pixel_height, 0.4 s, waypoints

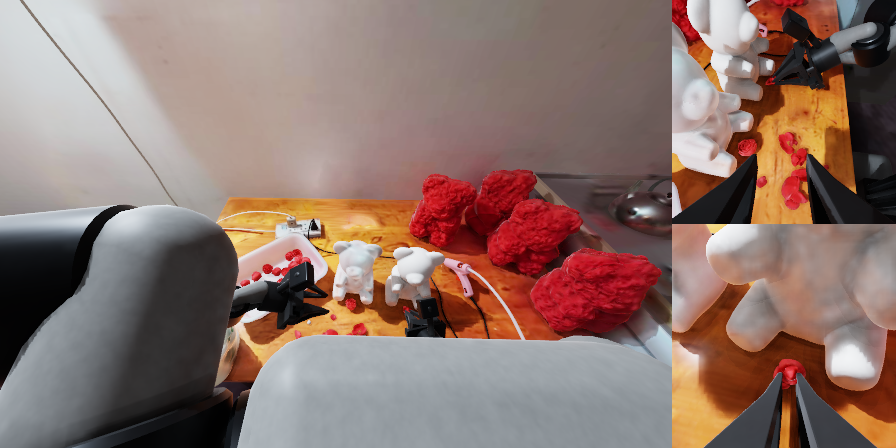R 211 636 259, -17 50 85, 98 0 20, 9. L -25 478 218, 86 50 11, 12 1 -99, 34. Base. Camera 661, 1 72 69, 100 -1 0

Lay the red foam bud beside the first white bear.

R407312022501500501497 L317303190500494497501 B500500500
